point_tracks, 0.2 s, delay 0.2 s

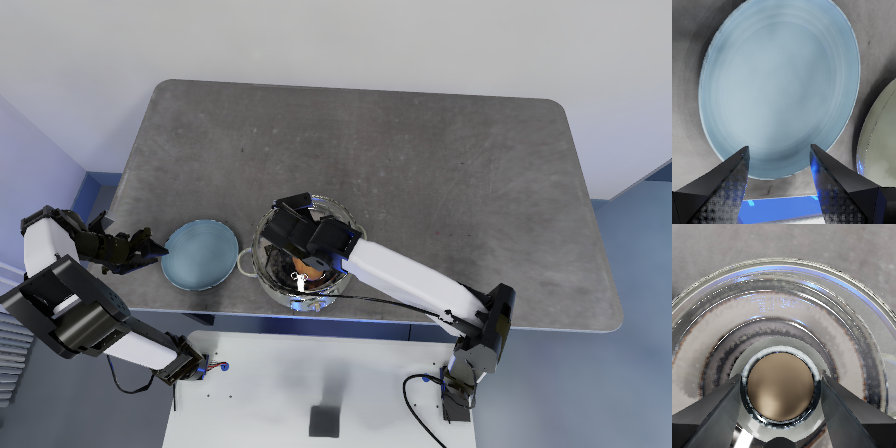R -63 17 744, -15 -14 98, 96 -25 12, 45. L -416 75 831, 49 18 85, 79 -51 -35, 38. Camera 902, 2 -42 -91
0: (310.6, 243.2, 0.626)
1: (290.7, 236.2, 0.740)
2: (320.9, 228.5, 0.747)
10: (104.9, 249.9, 0.729)
11: (166.2, 250.2, 0.821)
12: (151.0, 262.0, 0.841)

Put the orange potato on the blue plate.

0: (326.8, 237.8, 0.614)
1: (314.1, 226.9, 0.730)
2: (323.6, 224.6, 0.732)
10: (116.7, 242.1, 0.689)
11: (178.2, 243.5, 0.787)
12: (157.6, 259.3, 0.803)
